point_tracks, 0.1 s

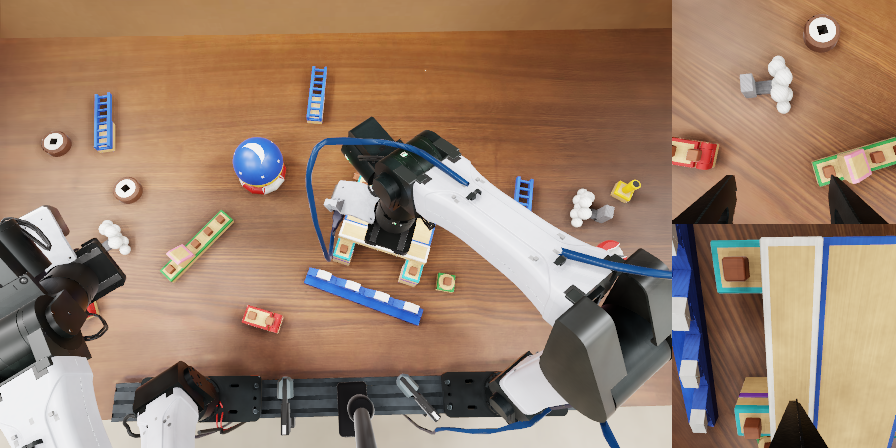R 85 15 695, -2 32 95, 31 -90 31, 0. L -353 57 599, -31 -20 93, 84 -52 17, 43. Camera 780, 0 -30 -95
0: (398.6, 207.2, 0.582)
1: (385.6, 238.5, 0.692)
2: (388.9, 227.6, 0.698)
10: (65.2, 293.8, 0.488)
11: (110.1, 252.1, 0.605)
12: (68.8, 275.5, 0.594)

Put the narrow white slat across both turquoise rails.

0: (397.3, 209.6, 0.592)
1: (384.9, 241.0, 0.701)
2: (388.1, 230.2, 0.708)
10: (65.0, 293.9, 0.488)
11: (110.1, 252.0, 0.605)
12: (68.4, 275.6, 0.594)
